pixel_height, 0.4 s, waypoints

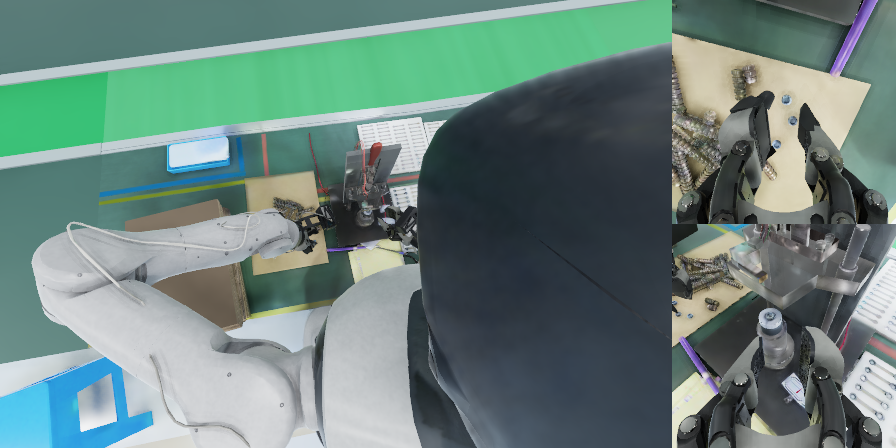R 142 756 233, -74 26 62, 64 -1 77, 31. L -76 830 174, 31 94 14, 41 0 -91, 19. Camera 871, 0 96 26, 100 0 0

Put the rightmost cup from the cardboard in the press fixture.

R371209107500502500501 L313241012500500500499
